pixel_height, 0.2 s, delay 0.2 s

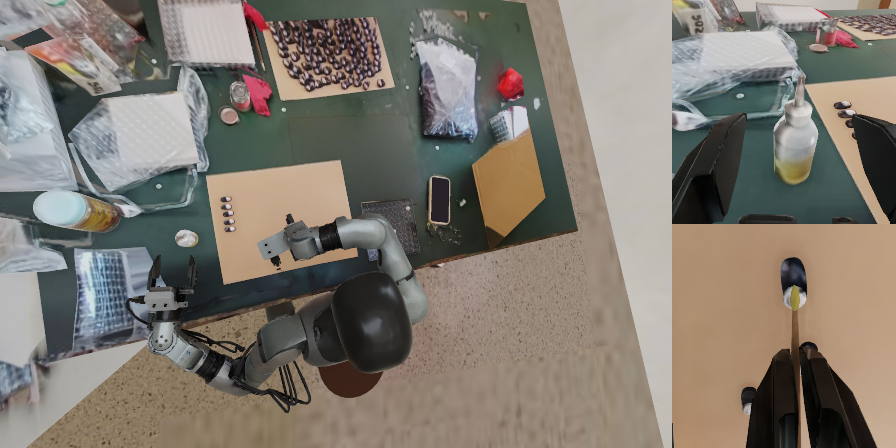R 97 803 41, 1 100 -1, -40 1 92, 4. L -173 728 -15, 3 14 99, 100 -2 -3, 61. Camera 847, 28 95 10, 96 -28 0

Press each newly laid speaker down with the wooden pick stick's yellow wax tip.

R290240040500500500496 L176260120500500500501
